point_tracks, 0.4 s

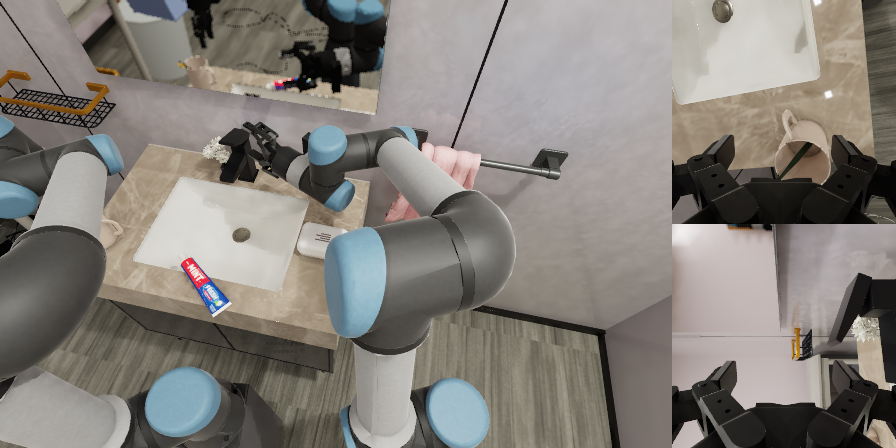R -215 -208 935, -79 -51 33, -1 55 83, 85. L -603 -48 927, 7 42 91, -39 85 -36, 85. Camera 945, 1 -55 -83
0: (285.3, 162.2, 0.896)
1: (245.0, 123.6, 0.892)
2: (252.8, 155.0, 0.979)
10: (53.9, 178.8, 0.818)
11: (76.6, 222.6, 0.908)
12: (103.4, 187.2, 0.946)

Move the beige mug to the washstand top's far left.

0: (285.3, 162.3, 0.896)
1: (245.0, 123.7, 0.892)
2: (252.8, 155.0, 0.979)
10: (31.2, 182.1, 0.824)
11: (55.6, 231.3, 0.897)
12: (72.6, 195.8, 0.954)
